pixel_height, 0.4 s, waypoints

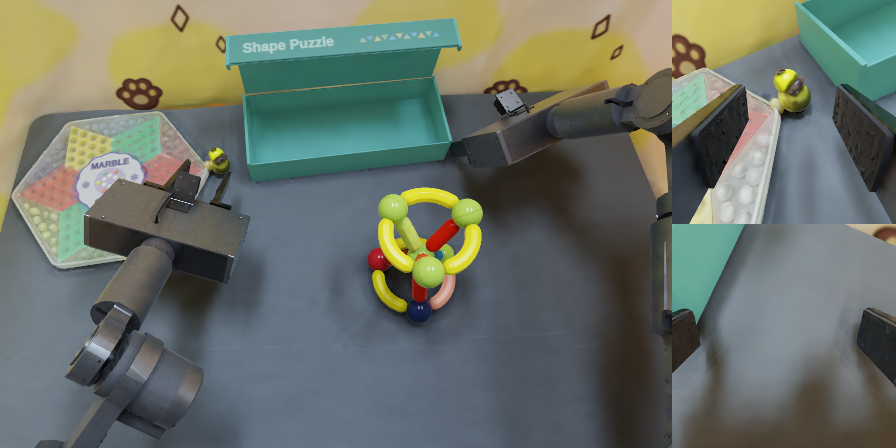R 225 616 430, -24 85 47, 89 -1 46, 94. L -188 579 338, 7 52 85, 95 22 -21, 50. Camera 647, -1 91 41, 100 1 0

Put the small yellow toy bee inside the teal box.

R480138029499499500500 L218156037500500500499
